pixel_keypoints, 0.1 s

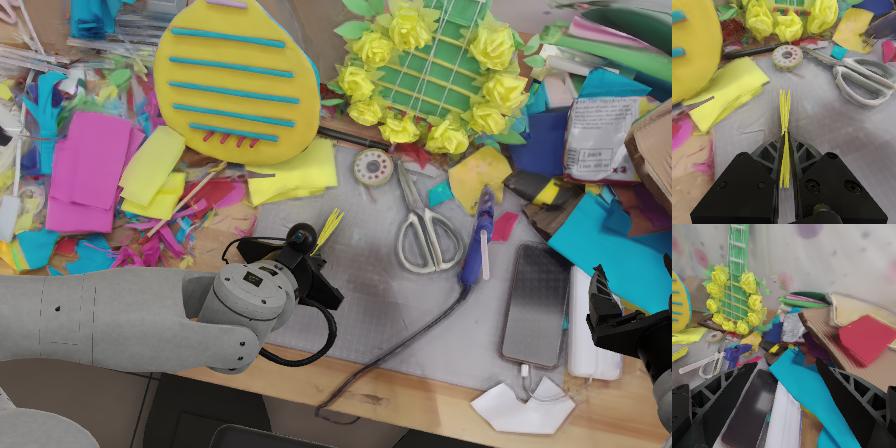R 340 49 893, -6 -65 76, 100 -8 1, 81. L -29 35 1069, 30 -26 92, 85 51 -14, 6. Camera 1058, 0 -27 -96

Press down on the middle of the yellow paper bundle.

R811703510728594509802575511 L450601491492570491481557491
